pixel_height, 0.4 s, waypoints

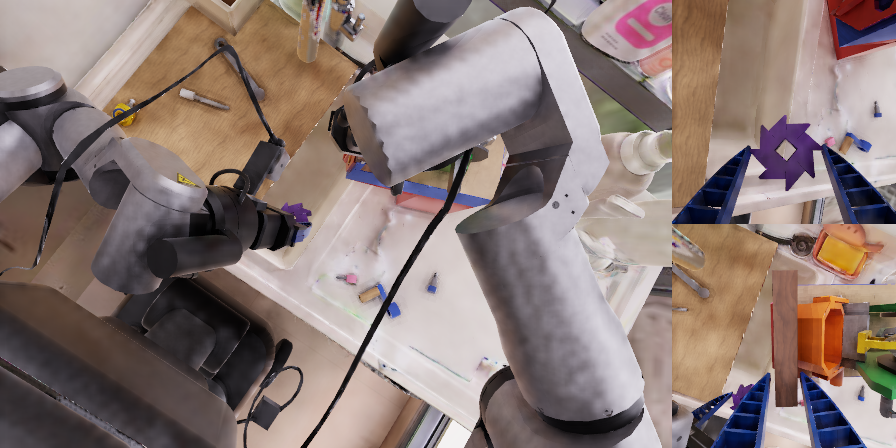R 121 491 150, 5 97 22, 98 -1 -18, 30. L 15 624 58, 50 86 11, 83 -44 -35, 69. Camera 743, 15 98 8, 99 -15 0

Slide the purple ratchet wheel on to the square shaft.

R368145252500500500499 L307234118474493489459
